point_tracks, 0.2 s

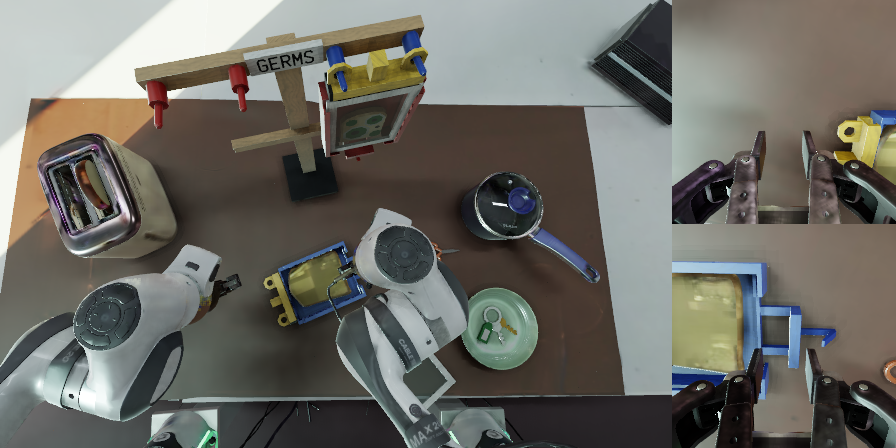R 67 91 667, -5 17 99, 91 -39 11, 36. L -260 152 650, -3 15 99, 92 -38 8, 36. Camera 763, 2 -15 -99
0: (373.6, 260.3, 0.549)
1: (353.8, 267.1, 0.664)
2: (375.1, 257.5, 0.670)
10: (199.3, 295.1, 0.531)
11: (234.4, 285.1, 0.652)
12: (211.4, 294.8, 0.647)

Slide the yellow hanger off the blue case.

0: (371.4, 256.7, 0.562)
1: (354.3, 263.0, 0.679)
2: (375.4, 254.0, 0.683)
10: (199.2, 295.2, 0.531)
11: (234.3, 285.2, 0.652)
12: (211.4, 294.8, 0.647)
